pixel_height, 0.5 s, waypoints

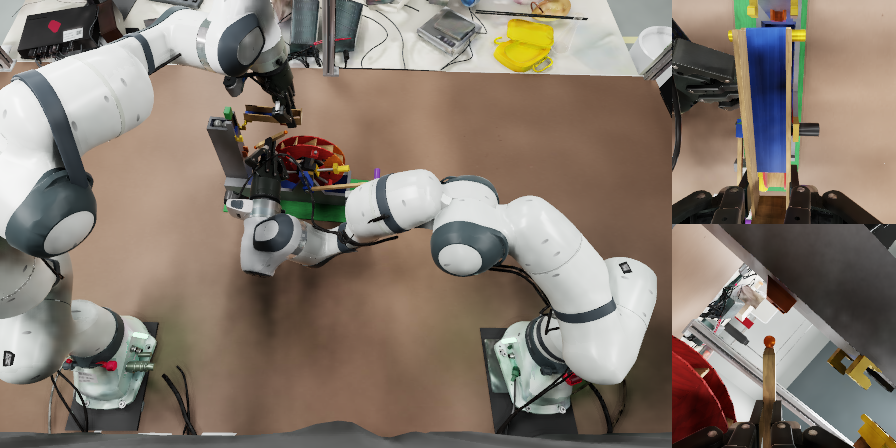R -155 867 663, 2 -9 100, -65 -76 -6, 9. L -92 770 669, 20 98 -3, 6 2 100, 31. Camera 1092, 2 90 45, 100 -2 0

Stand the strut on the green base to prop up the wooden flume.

R264146222504496500491 L290119323501503497469
